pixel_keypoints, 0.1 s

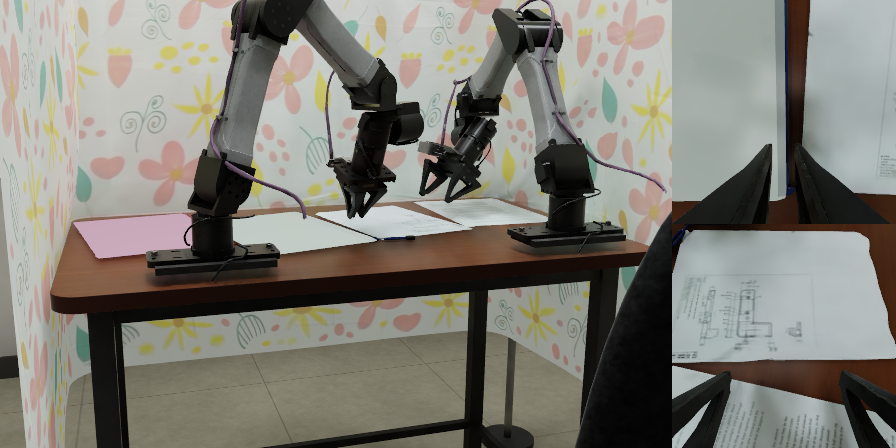R 219 -66 1567, -59 80 -13, -45 -19 87, 90. L 39 -24 1367, -18 86 49, 86 -10 49, 18. Camera 299, 0 -98 -20

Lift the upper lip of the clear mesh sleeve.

R630390498613457495584447495 L535397501528480501514482502
